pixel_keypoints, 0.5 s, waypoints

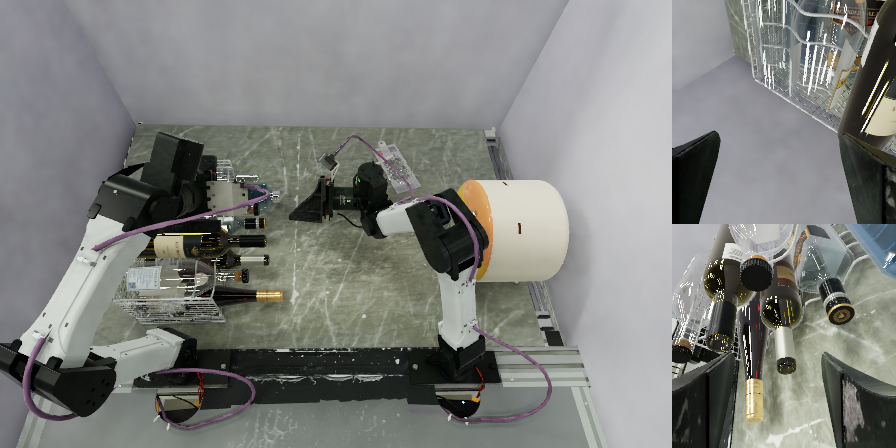R -97 -29 952, -100 -3 1, 1 -19 98, 61. L -302 -64 773, -6 -17 98, 1 99 17, 87. Camera 931, 4 -52 -85

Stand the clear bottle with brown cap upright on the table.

R475482489421486480428476488 L324462498349492499345411498
